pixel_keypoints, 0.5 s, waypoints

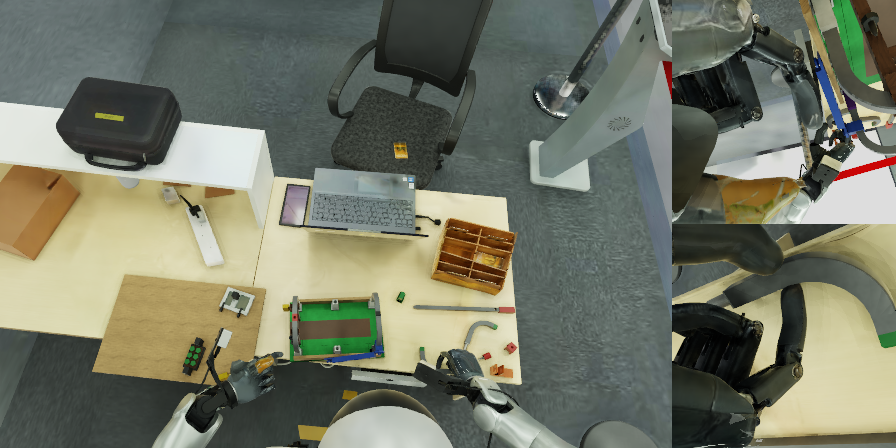R 285 408 1251, -38 42 82, 3 -88 47, 10, tips 29 116 122, 18 133 132, 2 107 74, -19 110 78, -39 109 74. L -150 329 1114, 86 -39 -32, -39 -11 -92, 36, tips 55 -109 117, 60 -152 130, 28 -105 68, 7 -114 72, -12 -119 68. Camera 1320, 1 -46 -89

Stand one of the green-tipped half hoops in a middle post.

R631703474604720479603708475t500499501i500500500r500500500 L402718500433701497446695503t500499500i500500500r500500500
